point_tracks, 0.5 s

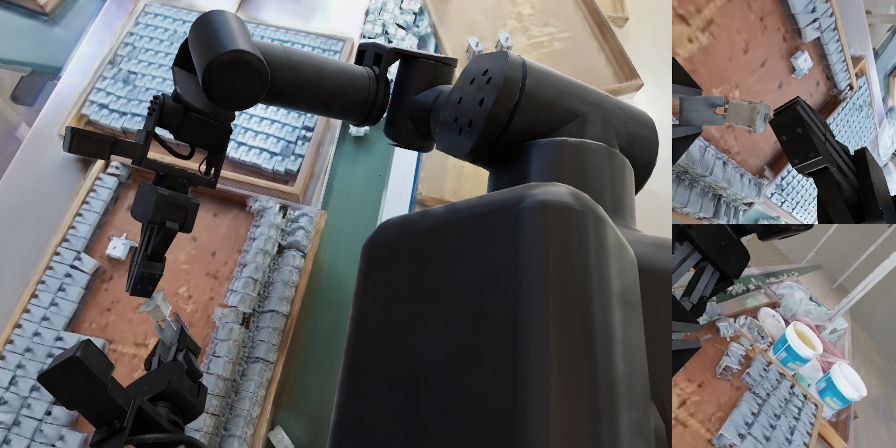R -242 74 599, -29 96 -2, -61 -17 77, 6. L -204 153 614, -14 -42 90, 85 -51 -10, 21. Camera 830, 0 -42 -91
0: (169.7, 190.8, 0.601)
1: (144.7, 285.9, 0.590)
2: (138.6, 280.5, 0.609)
10: (157.8, 417.4, 0.506)
11: (189.0, 336.4, 0.612)
12: (162.8, 351.8, 0.616)

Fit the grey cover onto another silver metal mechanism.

0: (169.7, 190.7, 0.602)
1: (144.0, 285.1, 0.592)
2: (139.2, 280.9, 0.607)
10: (170.2, 421.1, 0.527)
11: (182.7, 333.5, 0.620)
12: (170.1, 340.7, 0.623)
